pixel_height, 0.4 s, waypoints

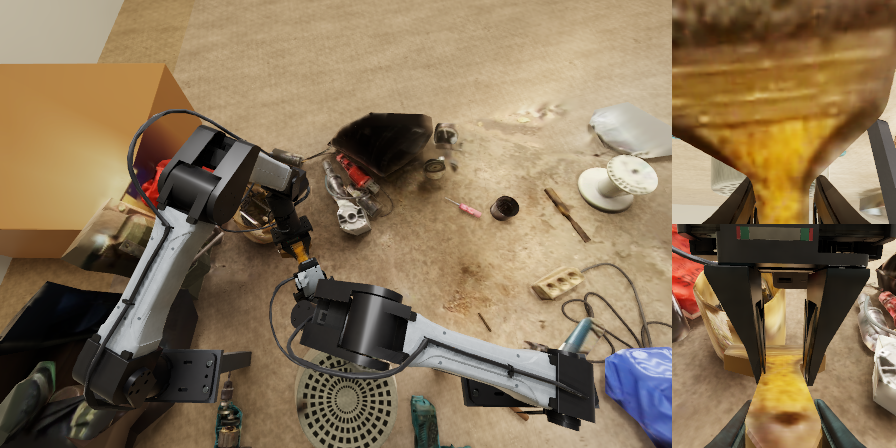R -87 749 177, -37 39 84, 91 -2 41, 29. L -107 774 225, 21 83 -51, 91 2 41, 30. Camera 1045, -1 93 37, 100 1 0

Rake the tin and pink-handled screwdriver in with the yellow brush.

R306268294500499500471 L301253270499500499525
